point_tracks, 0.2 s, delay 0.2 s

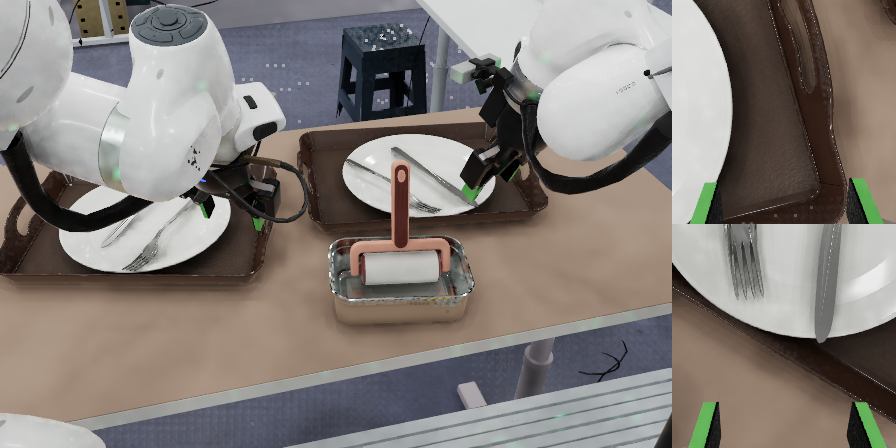R 218 -58 946, -20 53 82, 80 -39 45, 70. L -138 -11 892, 2 48 88, 96 23 -15, 69. Camera 632, 0 -79 -61
0: (524.0, 129.1, 0.847)
1: (465.3, 194.9, 0.925)
2: (508.9, 172.3, 0.966)
10: (218.6, 166.4, 0.787)
11: (265.2, 223.3, 0.885)
12: (203.8, 208.2, 0.898)

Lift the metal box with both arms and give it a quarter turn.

0: (522.1, 131.9, 0.819)
1: (467.8, 203.1, 0.896)
2: (514.4, 186.0, 0.928)
10: (251.5, 166.5, 0.771)
11: (292.7, 226.7, 0.867)
12: (232.2, 215.3, 0.878)
